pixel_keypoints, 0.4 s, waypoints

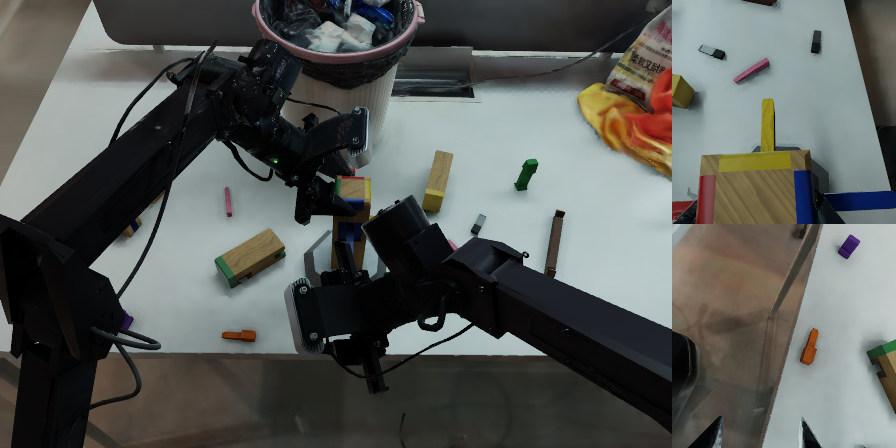R -28 132 619, -71 41 56, -21 -90 39, 36. L 16 -39 682, 69 44 57, -4 81 -58, 48. Camera 716, 2 -58 -81

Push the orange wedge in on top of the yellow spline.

R486619668424684650431624663 L444385500512480506513434494
